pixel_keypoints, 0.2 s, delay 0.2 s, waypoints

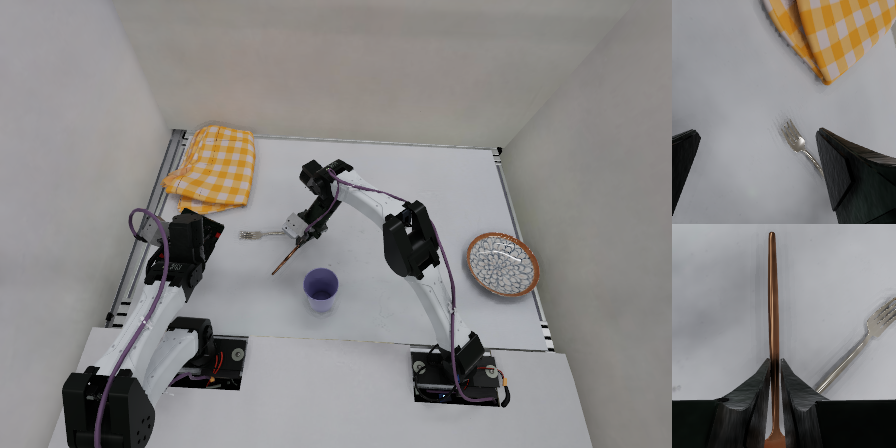R -100 54 960, -59 75 29, -76 -64 12, 7. L -343 41 914, -37 -32 87, 51 -85 -9, 96. Camera 914, 2 -53 -85

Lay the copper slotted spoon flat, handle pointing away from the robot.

R489479500466532501461526499 L371551501377504503362541500
